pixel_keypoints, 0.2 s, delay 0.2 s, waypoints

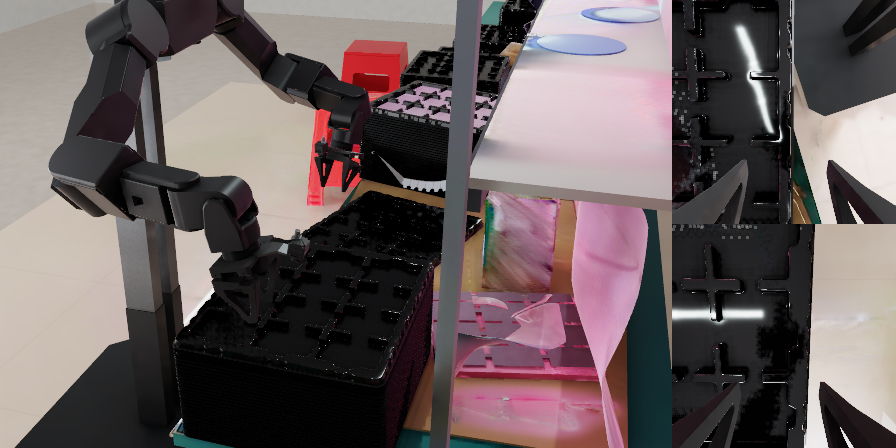R -115 121 1248, 24 90 37, -30 43 -85, 58. L -5 -98 2082, -19 97 14, -83 -23 50, 59. Base. Camera 899, 0 -90 -43

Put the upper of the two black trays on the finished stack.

R401514499432602499414640502 L507371500486437499510447501 B509498500
